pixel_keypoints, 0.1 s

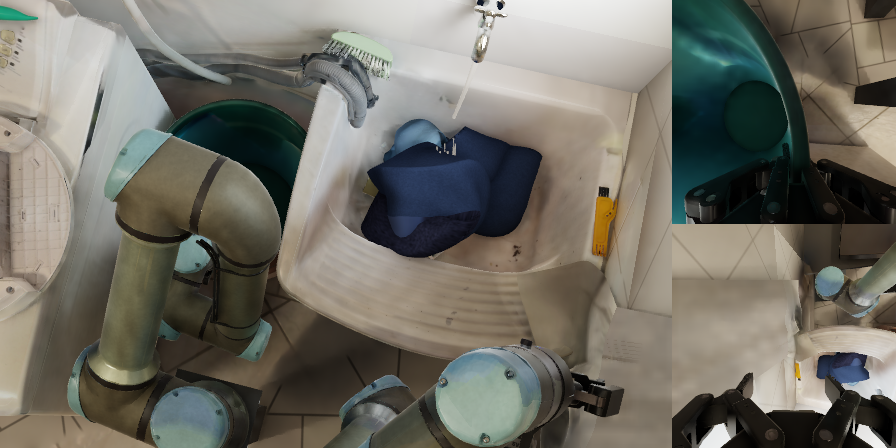R 241 167 1006, 40 10 91, -88 -22 41, 88. L -252 59 1891, 1 4 100, -21 98 -4, 5. Camera 1895, 0 -20 -98

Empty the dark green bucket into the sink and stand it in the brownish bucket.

R696738500768750500672708500 L365537508373546507376533507
